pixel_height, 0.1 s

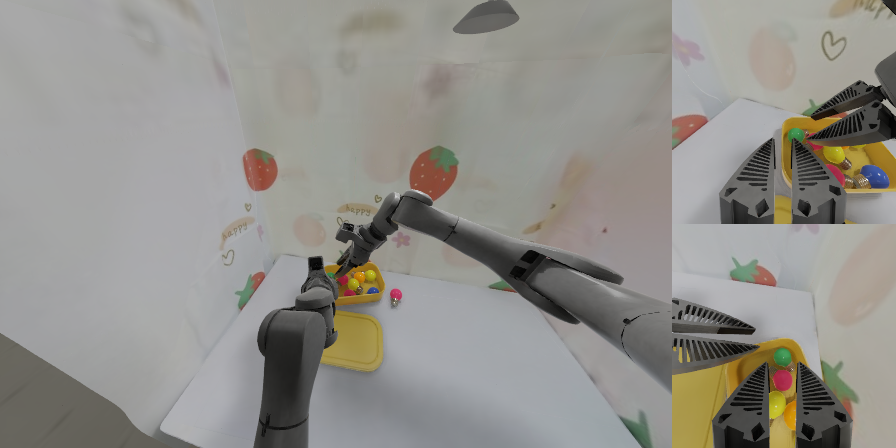R 13 518 516, -46 86 21, 19 -14 97, 50. L -52 518 463, -5 61 79, 99 -6 11, 29. Base. Camera 607, 0 53 85, 100 0 0

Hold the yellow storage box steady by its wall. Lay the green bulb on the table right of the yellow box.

R337271076499499496501 L320281075500500500501 B500500500
